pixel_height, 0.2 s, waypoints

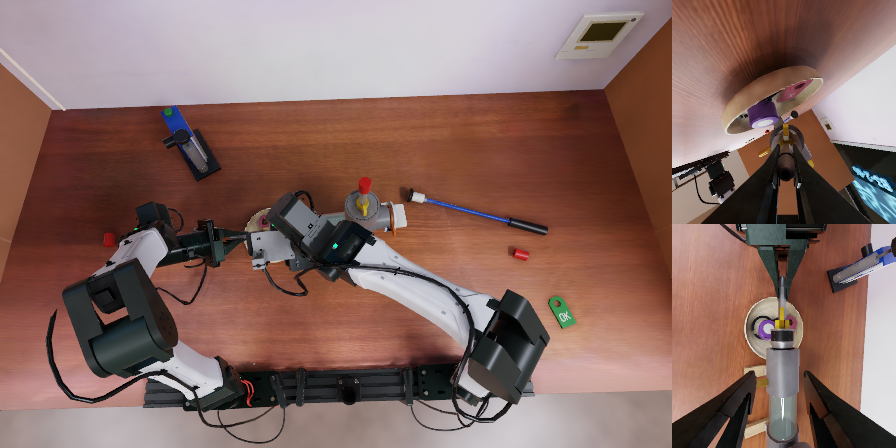R -104 726 245, -45 82 37, -12 -46 88, 41. L -221 822 281, 78 50 37, -12 -46 88, 14. Camera 903, -1 94 35, 100 1 0

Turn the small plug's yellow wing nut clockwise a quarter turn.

R289237178500501500501 L244235080499499501486
